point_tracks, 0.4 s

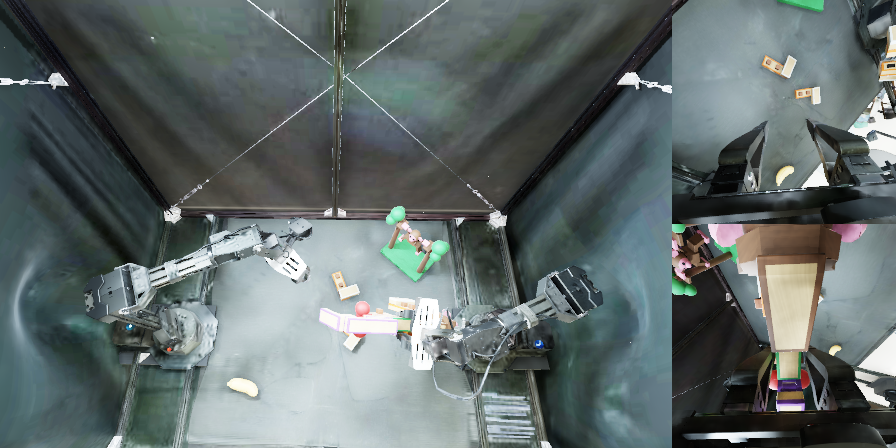R 152 238 914, -33 4 94, -13 99 -9, 31. L -100 135 1045, 39 42 82, 70 44 -56, 51. Camera 1241, 2 -45 -89
0: (427.7, 335.3, 0.801)
1: (400.8, 312.8, 0.917)
2: (398.4, 334.3, 0.912)
10: (276.6, 258.0, 0.947)
11: (308.0, 280.1, 1.025)
12: (291.1, 266.9, 1.065)

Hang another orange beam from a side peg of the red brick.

0: (425.9, 337.7, 0.795)
1: (398.0, 321.4, 0.909)
2: (397.1, 329.9, 0.907)
10: (318.5, 262.0, 1.017)
11: (336.2, 273.4, 1.125)
12: (312.2, 271.4, 1.134)
